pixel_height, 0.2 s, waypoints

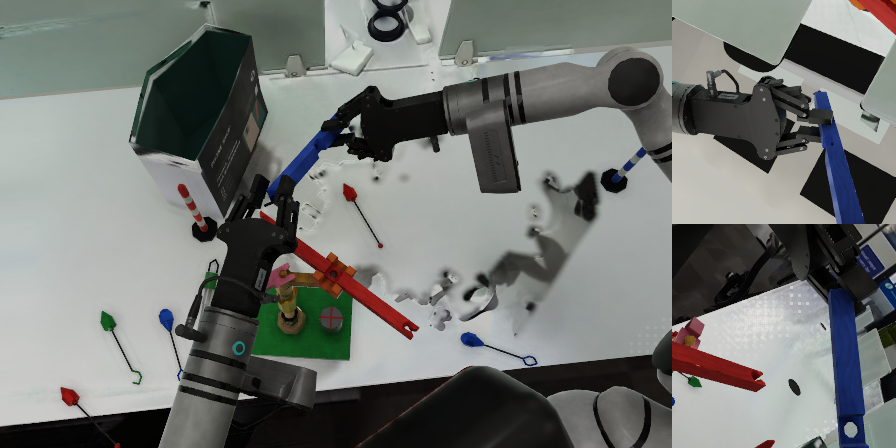R -1 651 367, -94 35 0, -29 -78 56, 16. L -67 593 265, 25 -5 97, -85 47 25, 29. Camera 1017, 0 93 36, 100 0 0

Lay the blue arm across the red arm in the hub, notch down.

R335133367500500500484 L281188411498499499499
